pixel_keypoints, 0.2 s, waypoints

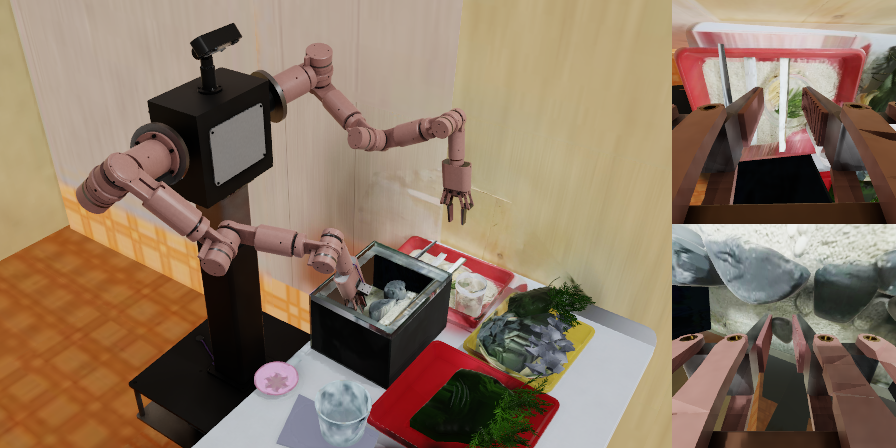R 70 234 1910, 24 61 75, -41 77 -49, 18. L 371 -17 2069, 9 86 50, 81 22 -54, 34. Camera 1365, 0 -83 -56

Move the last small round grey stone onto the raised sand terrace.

R515586497526616496523627499 L620440500628495500612489500
